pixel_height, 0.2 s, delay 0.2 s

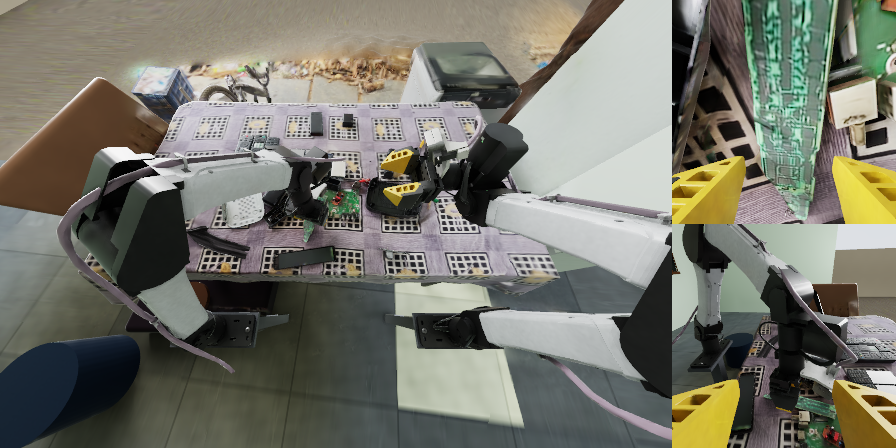R 108 318 251, -100 0 0, 0 1 100, 61. L -86 534 263, 4 100 0, 95 -3 -32, 58. Camera 555, -1 91 42, 100 1 0

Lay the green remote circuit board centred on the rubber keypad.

R389178238500500500501 L309222009498501502501
